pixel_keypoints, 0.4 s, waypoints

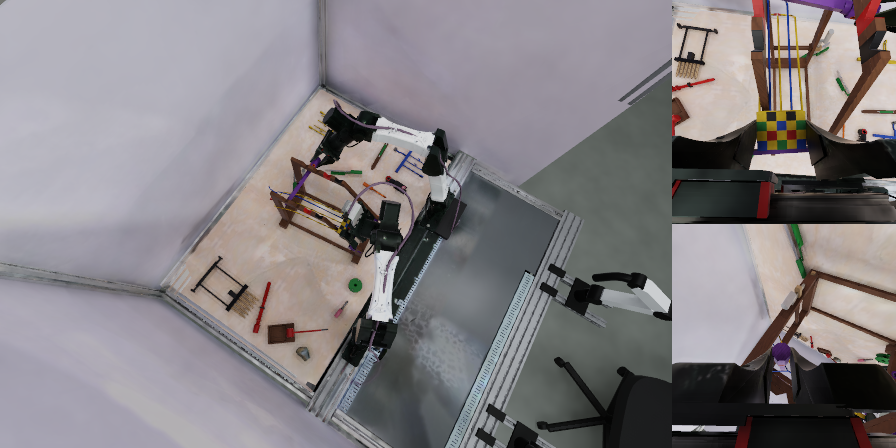R -72 -228 1161, -62 28 73, 71 60 37, 24. L 38 6 1081, -74 -25 62, 48 -84 23, 72. Camera 1298, 1 -28 -96

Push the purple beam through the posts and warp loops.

R502385501479405505484410498 L537514486512489484505508494
